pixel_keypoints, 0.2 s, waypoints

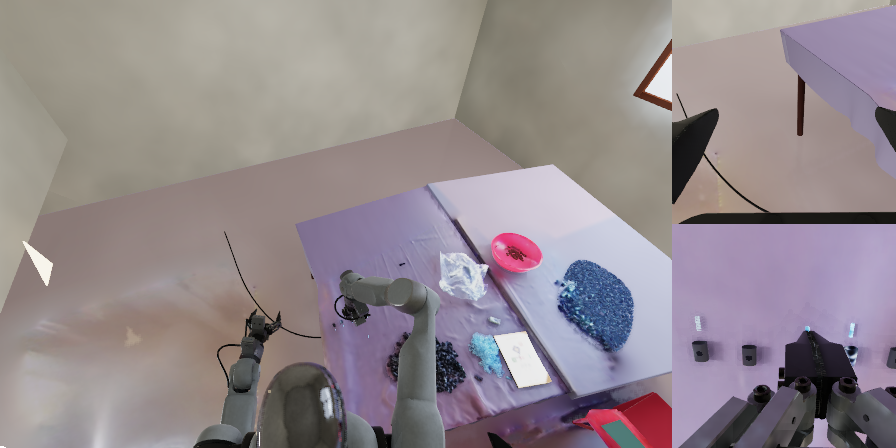R 72 437 1386, 1 69 73, -90 33 -29, 2. L -283 360 1282, 9 -50 86, 100 7 -7, 98. Camera 1348, -2 -68 -73

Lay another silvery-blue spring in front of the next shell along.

R516626512517644510515645513
